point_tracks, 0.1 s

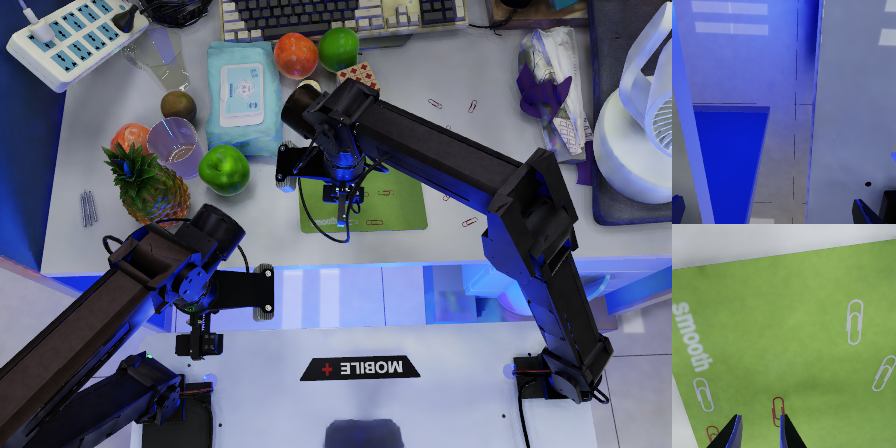R 14 -57 886, 0 31 95, 6 -95 31, 20. L -183 116 801, -1 31 95, 3 95 -31, 86. Camera 871, -1 -32 -95
0: (345.8, 156.8, 0.772)
1: (344.0, 200.4, 0.880)
2: (345.5, 177.2, 0.893)
10: (189.7, 286.8, 0.687)
11: (208.4, 341.1, 0.785)
12: (211.6, 268.1, 0.818)

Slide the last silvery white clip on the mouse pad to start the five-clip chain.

0: (345.3, 140.2, 0.786)
1: (344.2, 186.1, 0.893)
2: (347.3, 163.7, 0.906)
10: (189.6, 286.7, 0.687)
11: (208.4, 341.4, 0.784)
12: (211.6, 267.8, 0.818)
